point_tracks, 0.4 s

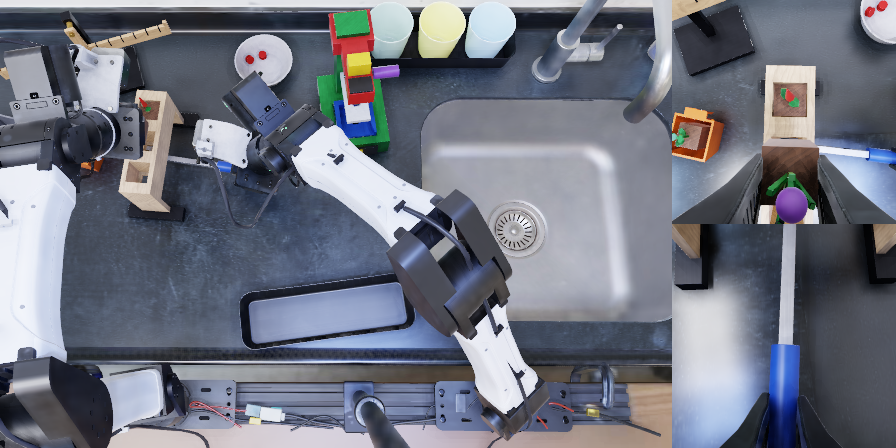R -151 -89 879, -48 11 87, 15 -97 21, 16. L -287 -140 765, 4 -29 96, 100 8 -2, 31. Camera 885, 0 -24 -97
0: (269.7, 151.0, 0.775)
1: (238.9, 178.7, 0.875)
2: (243.1, 157.3, 0.883)
10: (86.6, 134.3, 0.650)
11: (145.9, 124.1, 0.764)
12: (109.6, 121.1, 0.765)

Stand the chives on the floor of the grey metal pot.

0: (269.7, 151.1, 0.775)
1: (239.9, 174.0, 0.877)
2: (242.3, 162.1, 0.881)
10: (85.0, 134.3, 0.646)
11: (144.8, 123.7, 0.760)
12: (109.4, 120.9, 0.761)
